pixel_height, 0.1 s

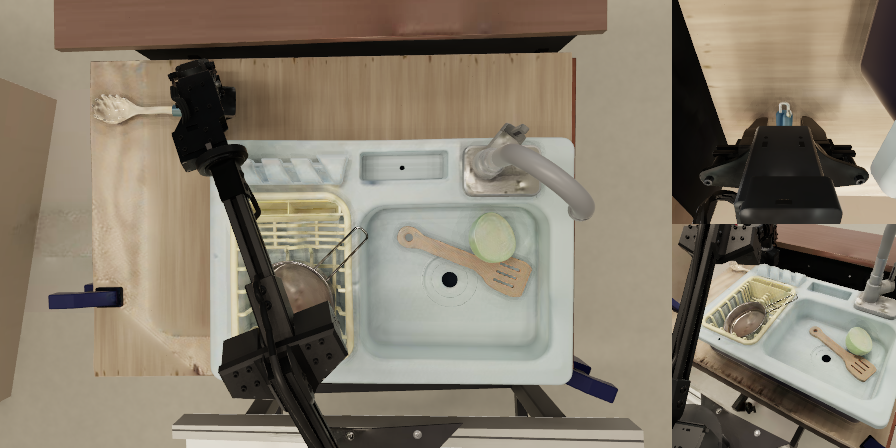R -214 773 115, -21 98 2, -2 2 -100, 32. Camera 788, -7 100 -3, 100 7 0

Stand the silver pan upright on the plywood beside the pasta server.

R204109027500500500501
